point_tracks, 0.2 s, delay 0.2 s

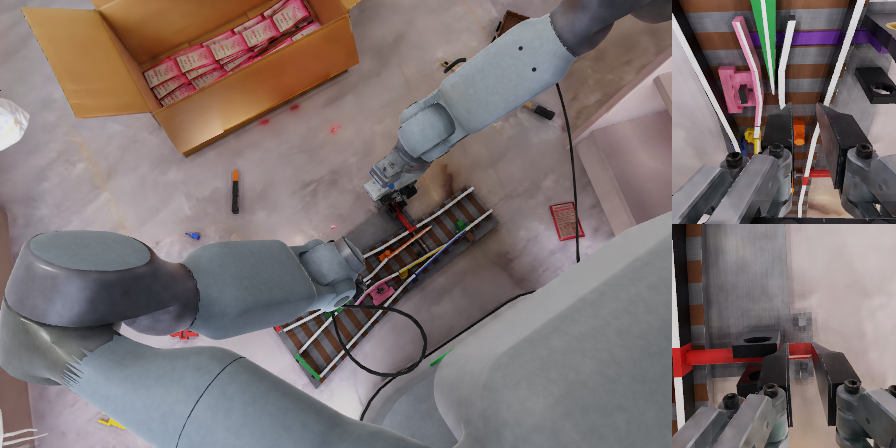R 114 -57 1088, -13 34 93, -60 -78 20, 16. L 36 105 992, 19 11 98, -59 -78 20, 16. Camera 1089, 0 -25 -97
0: (400.5, 175.6, 0.976)
1: (391.7, 204.6, 1.084)
2: (382.0, 192.4, 1.091)
10: (343.2, 275.1, 0.875)
11: (348.3, 268.2, 0.995)
12: (358.9, 282.5, 0.988)

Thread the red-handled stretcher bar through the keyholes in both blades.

0: (383.0, 187.0, 0.972)
1: (385.8, 203.8, 1.088)
2: (380.3, 197.0, 1.092)
10: (343.2, 275.1, 0.875)
11: (348.2, 268.1, 0.995)
12: (358.9, 282.5, 0.988)
